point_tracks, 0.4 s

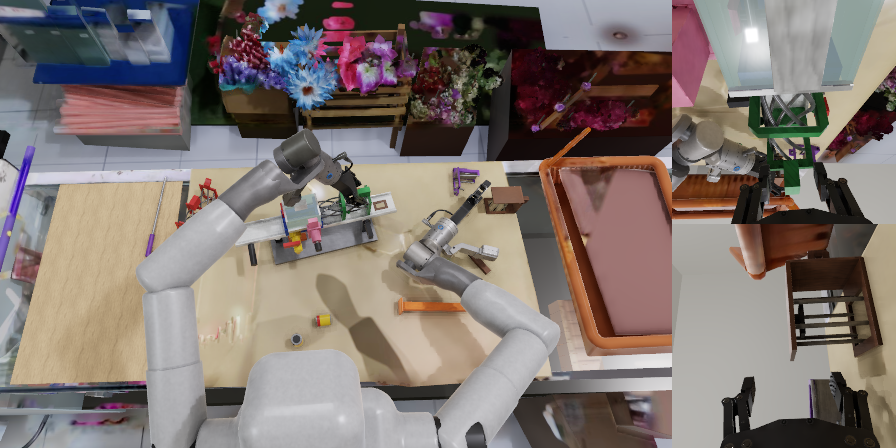R 389 -86 1190, 69 -66 30, 0 42 91, 70. L 55 -75 1067, 49 24 84, -24 -89 39, 42. Camera 1125, -1 -40 -92
0: (454.8, 221.6, 1.153)
1: (487.3, 183.4, 1.149)
2: (477.2, 199.7, 1.231)
10: (334.1, 176.0, 0.967)
11: (355.7, 181.4, 1.079)
12: (362.4, 203.8, 1.055)

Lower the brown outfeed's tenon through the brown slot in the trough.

0: (454.8, 221.7, 1.154)
1: (487.3, 183.4, 1.149)
2: (477.3, 199.7, 1.231)
10: (329.8, 172.7, 0.948)
11: (352.9, 178.2, 1.060)
12: (359.7, 201.2, 1.035)
